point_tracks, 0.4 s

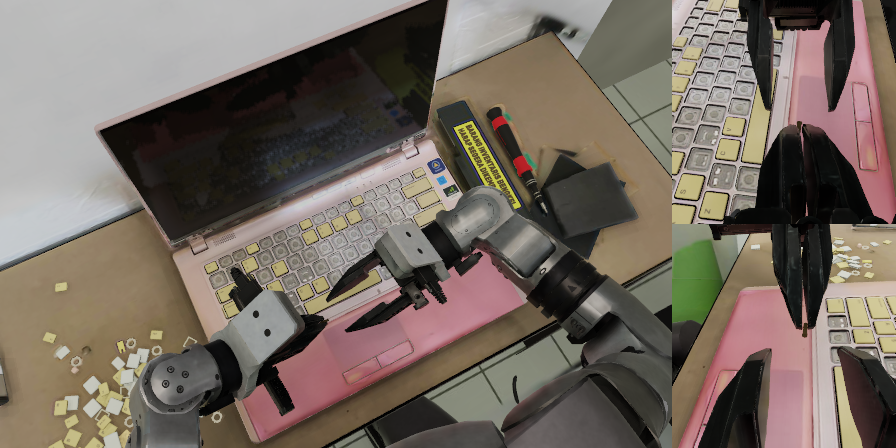R 10 91 616, -81 57 9, -51 -79 35, 34. L -20 104 604, 73 -21 65, 53 78 -33, 1. Camera 671, 0 -38 -92
0: (439.4, 245.5, 0.605)
1: (358.6, 331.9, 0.607)
2: (332.0, 289.0, 0.625)
10: (216.5, 367.7, 0.525)
11: (321.8, 333.0, 0.600)
12: (311.1, 315.7, 0.607)

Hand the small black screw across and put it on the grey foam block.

0: (435.5, 246.3, 0.602)
1: (355.4, 334.4, 0.603)
2: (327.7, 291.0, 0.621)
10: (217.3, 368.1, 0.526)
11: (321.9, 332.3, 0.601)
12: (311.9, 316.1, 0.607)
